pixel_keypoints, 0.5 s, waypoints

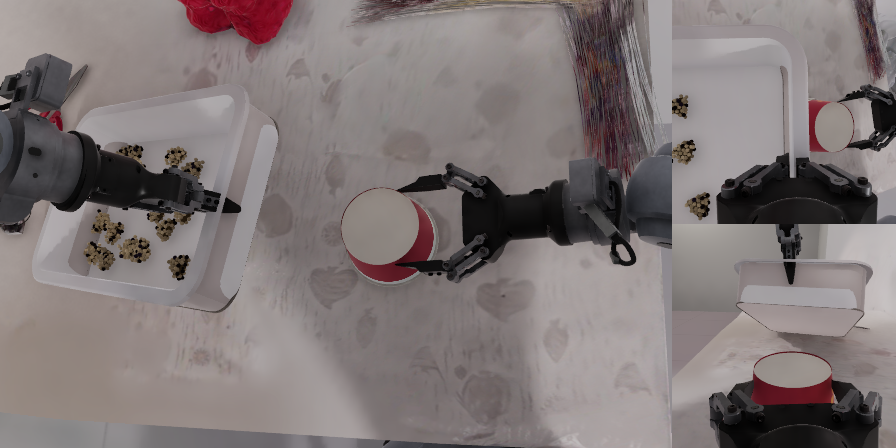R 74 4 792, -88 9 47, 3 -97 23, 87. L -112 -17 738, 67 17 72, 73 2 -68, 6. Camera 859, -23 -27 -94

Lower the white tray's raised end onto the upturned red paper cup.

R661494512559571508561446510 L277432492387467490376467486
